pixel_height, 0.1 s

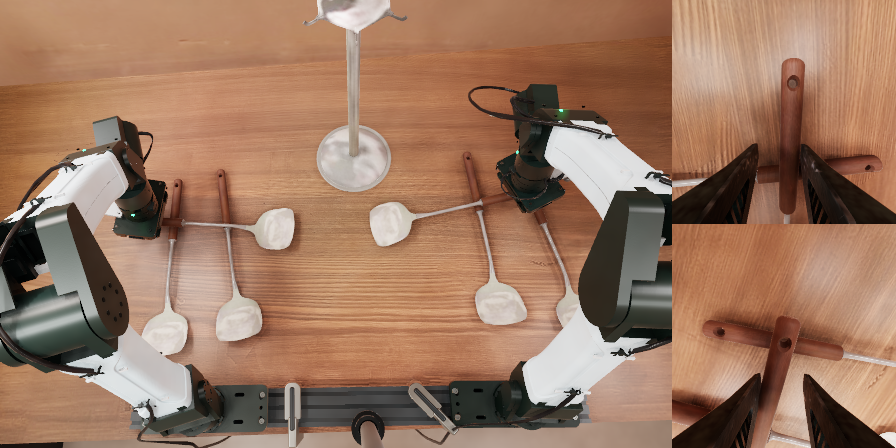R 316 745 309, 23 97 3, 40 -7 -91, 39. L -375 744 265, -25 97 0, 6 1 100, 38. Camera 786, -4 94 33, 100 4 0

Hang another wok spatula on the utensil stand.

R519190047507504500499 L150223042500500500499
